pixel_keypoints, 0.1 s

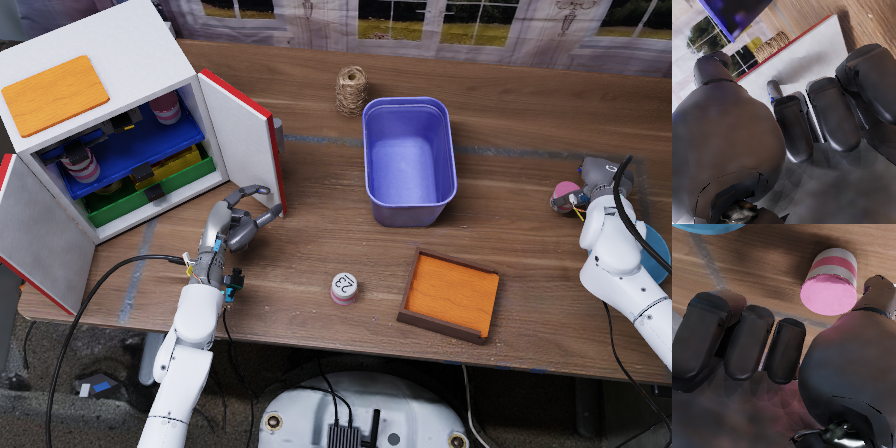R 481 -64 1218, 1 32 95, -69 69 -22, 80, tips -67 -118 237, -67 -213 236, -22 -139 132, -6 -145 127, 10 -152 120. L -121 -41 1135, 88 -32 36, -48 -53 70, 46, tips -56 142 223, -56 198 224, -24 151 121, -4 154 117, 18 153 117. Camera 1118, 0 -45 -90

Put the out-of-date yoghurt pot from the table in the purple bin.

R754428519745440517717485518t500500500i500500500 L377498500429453502445482498t500501500i500499500
